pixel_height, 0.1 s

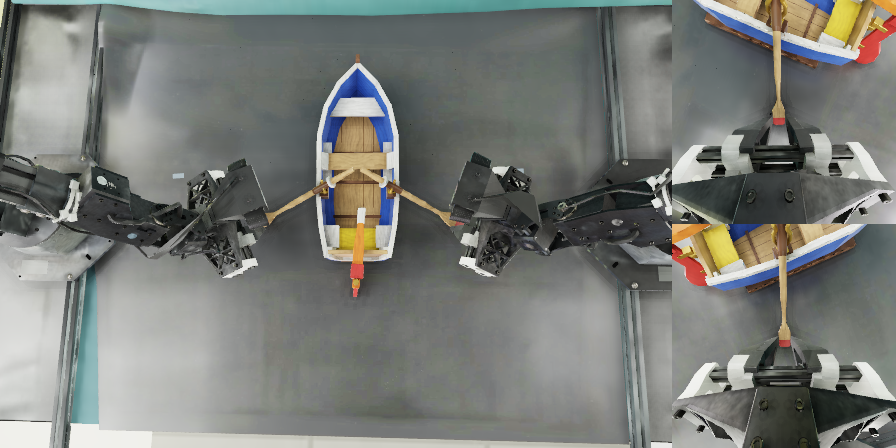R 165 784 145, -45 88 17, 37 1 93, 19. L -150 785 145, 46 87 17, 37 -1 -93, 19. Camera 816, -3 98 18, 100 3 0

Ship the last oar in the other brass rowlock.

R461222029500500499481 L255222029501500501481
